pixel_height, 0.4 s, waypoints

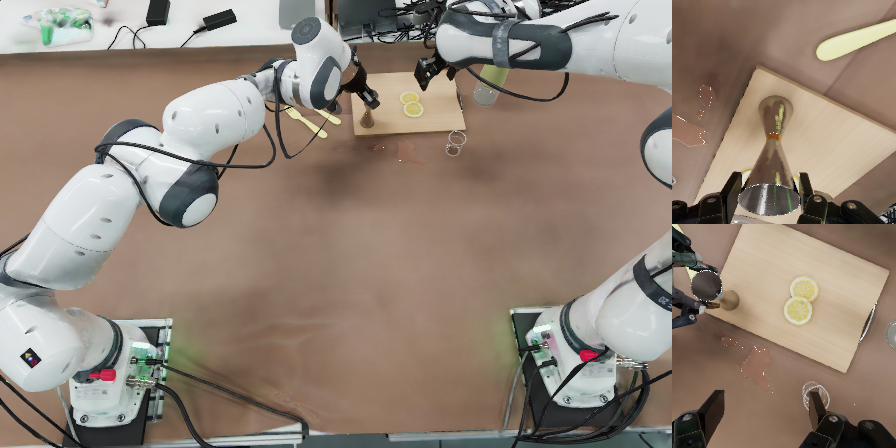R 234 784 761, -8 99 13, 90 1 44, 70. L 83 917 835, 43 87 26, -52 0 85, 48. Camera 1036, -1 90 44, 100 1 0

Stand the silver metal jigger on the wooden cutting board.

R437082253500500500499 L370097120500499500523
